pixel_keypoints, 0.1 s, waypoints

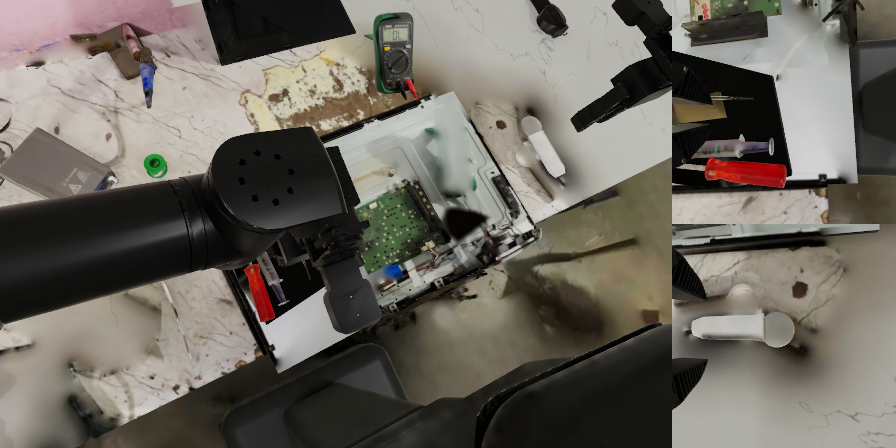R 450 -185 778, -20 28 94, 88 -36 30, 47. L -58 42 636, -22 27 94, -90 30 -30, 16. Camera 713, 21 -28 -94

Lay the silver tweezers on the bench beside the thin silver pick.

R808287500736355499765337501 L485512532458549526483536527
